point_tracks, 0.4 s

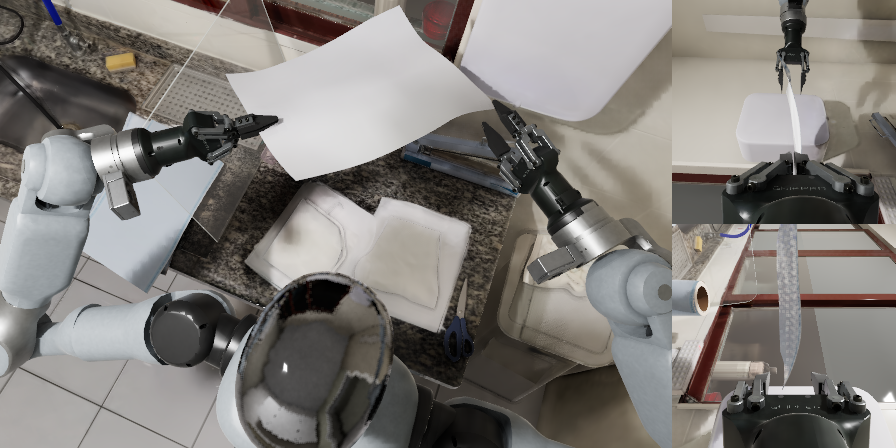R 229 -156 688, -47 -81 35, 0 -39 -92, 50. L -93 -150 682, 96 -27 10, 2 41 91, 4. Camera 1076, 0 -39 -92
0: (542.7, 181.4, 0.647)
1: (484.6, 131.5, 0.720)
2: (499.2, 102.8, 0.656)
10: (190.3, 141.4, 0.670)
11: (273.0, 125.9, 0.693)
12: (270.6, 115.9, 0.671)

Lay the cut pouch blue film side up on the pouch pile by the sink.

0: (549.2, 190.0, 0.641)
1: (490.1, 138.8, 0.715)
2: (505.5, 110.4, 0.650)
10: (172.3, 139.6, 0.667)
11: (254.9, 119.4, 0.686)
12: (251.7, 110.3, 0.668)
